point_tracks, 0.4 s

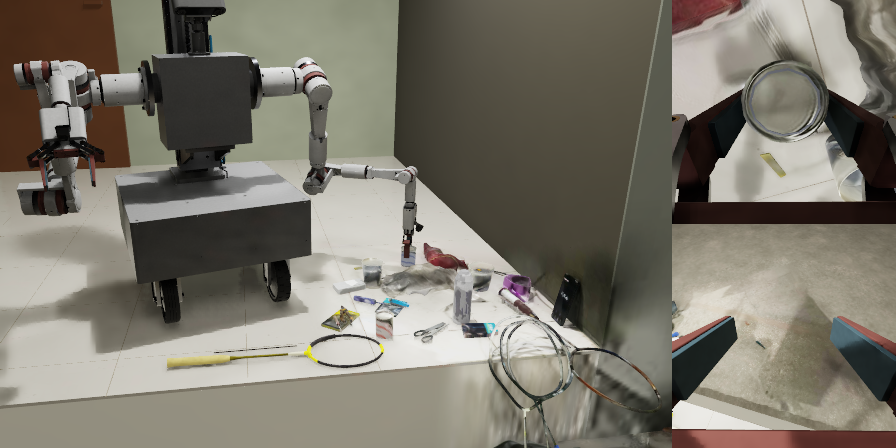R -527 -74 1173, 30 84 -45, -92 13 -37, 78. L 276 110 2278, 0 94 34, -23 33 -92, 58. Base. Camera 977, 0 -94 -34
0: (64.9, 139.8, 1.227)
1: (96.7, 184.3, 1.191)
2: (43.0, 189.4, 1.155)
10: (409.0, 223.2, 2.238)
11: (406.5, 256.4, 2.242)
12: (408.9, 248.8, 2.314)
base: (0.000, 0.000, 0.000)

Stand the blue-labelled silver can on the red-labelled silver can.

0: (64.9, 139.8, 1.227)
1: (96.8, 184.2, 1.191)
2: (43.0, 189.4, 1.155)
10: (409.4, 217.4, 2.230)
11: (407.2, 249.9, 2.242)
12: (409.0, 244.1, 2.298)
